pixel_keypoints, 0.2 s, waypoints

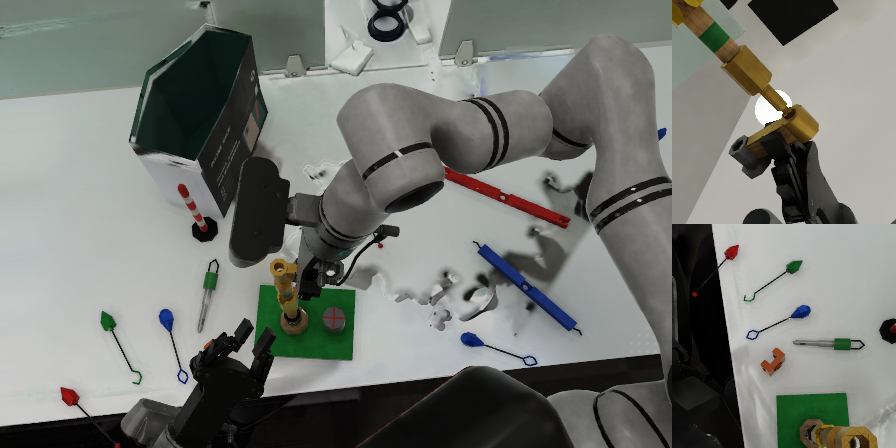R -41 56 745, -26 33 91, 7 -93 36, 12. L -90 125 676, 54 -83 -11, -74 -41 -54, 25. Camera 1017, 0 -36 -93

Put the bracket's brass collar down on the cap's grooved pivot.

R490526503466583505467559499 L362800499399660497437680501
